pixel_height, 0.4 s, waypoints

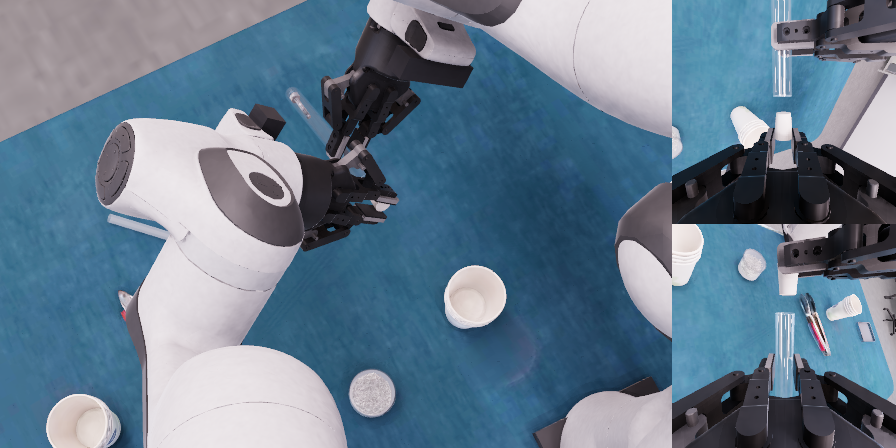R 13 912 362, -38 70 -61, -80 -58 -17, 19. L 44 869 275, 68 72 12, 52 -59 62, 18. Camera 1112, 0 96 28, 100 0 0

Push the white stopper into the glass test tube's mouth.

R347144200500500500481 L374201238500500500483
